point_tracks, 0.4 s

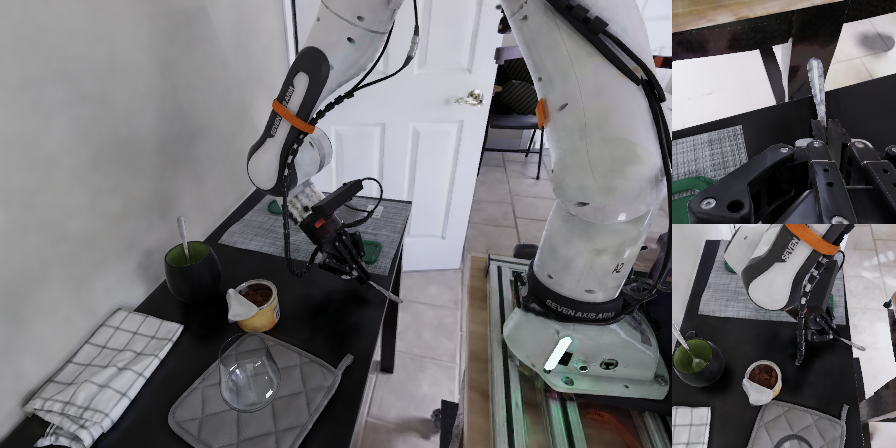R 56 111 795, 63 78 0, -57 46 -69, 7. Camera 559, -4 -84 -54
0: (326.9, 232.6, 0.795)
1: (366.0, 273.6, 0.804)
2: (359.5, 280.6, 0.786)

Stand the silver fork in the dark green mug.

0: (328.0, 220.6, 0.776)
1: (367.8, 263.0, 0.783)
2: (362.9, 268.3, 0.769)
